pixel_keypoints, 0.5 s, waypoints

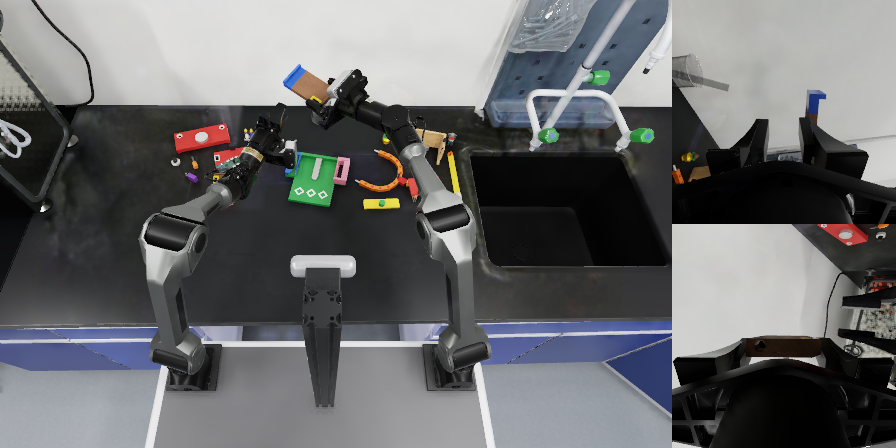R -33 -315 1002, -75 -45 49, -61 75 -25, 64. L -135 -274 1027, 41 -83 38, 4 -40 -92, 29. Camera 1038, 2 -50 -87

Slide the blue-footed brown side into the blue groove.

R525329500492297495481315505 L426386486450319475452333471
